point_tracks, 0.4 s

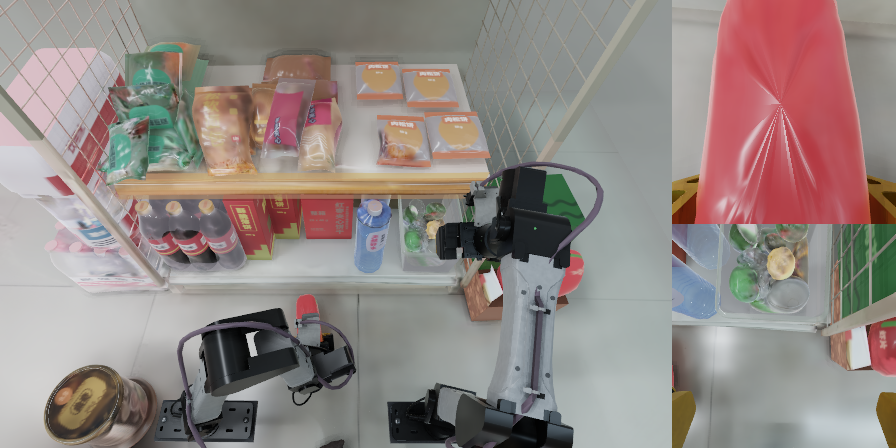R 261 37 724, 0 9 100, 100 -2 0, 93. L -69 301 989, -9 -18 98, 99 -9 7, 63. Camera 1048, -1 -55 -83
0: (499.2, 240.0, 0.604)
1: (442.7, 243.9, 0.724)
2: (501.6, 242.5, 0.724)
10: (310.5, 363.8, 0.871)
11: (325.4, 337.1, 0.992)
12: (293.7, 340.7, 0.986)

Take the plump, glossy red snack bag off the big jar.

0: (499.1, 240.0, 0.604)
1: (442.4, 243.8, 0.724)
2: (501.7, 242.4, 0.724)
10: (310.5, 364.7, 0.865)
11: (327.3, 337.5, 0.986)
12: (291.8, 341.5, 0.980)
